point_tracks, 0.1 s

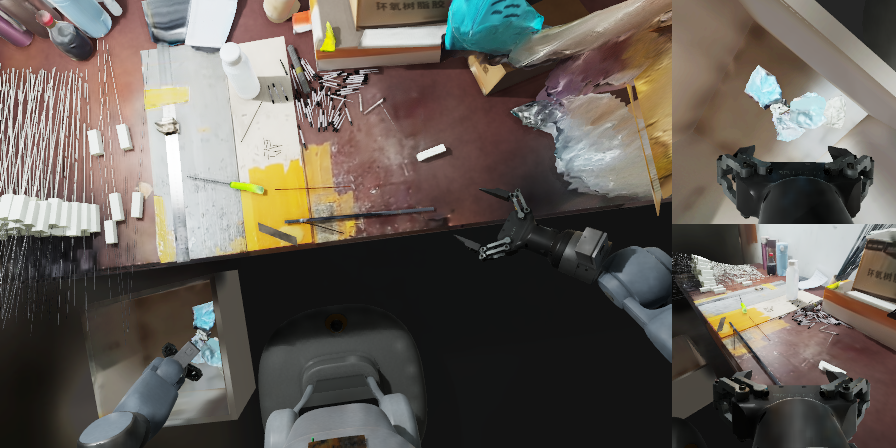R 255 -24 802, -72 -36 59, 50 -86 8, 103. L -484 436 1326, -16 16 97, 73 68 1, 103. Camera 1646, 1 -10 -100
0: (526.9, 235.3, 0.731)
1: (450.9, 239.0, 0.797)
2: (480.7, 185.4, 0.807)
10: (179.0, 364.6, 1.209)
11: (200.8, 370.9, 1.327)
12: (173.1, 345.2, 1.326)

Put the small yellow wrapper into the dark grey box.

0: (526.7, 235.4, 0.731)
1: (450.8, 239.2, 0.797)
2: (480.6, 185.4, 0.807)
10: (179.2, 364.9, 1.199)
11: (202.1, 371.4, 1.316)
12: (174.1, 345.4, 1.317)
